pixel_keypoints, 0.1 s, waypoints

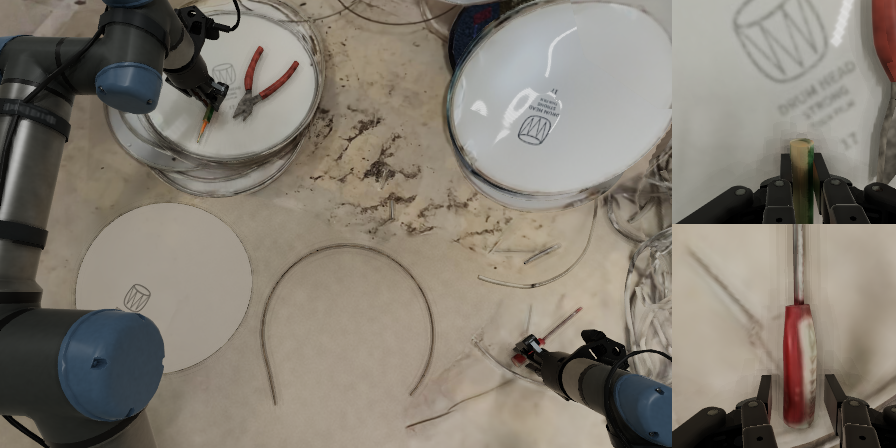R 426 299 727, 1 17 99, 57 81 -14, 38. L -285 -275 741, 1 17 99, 96 27 -5, 15. Camera 794, -1 -17 -99

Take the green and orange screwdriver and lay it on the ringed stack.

R723720505678680505696717503 L353273502381323502372320501
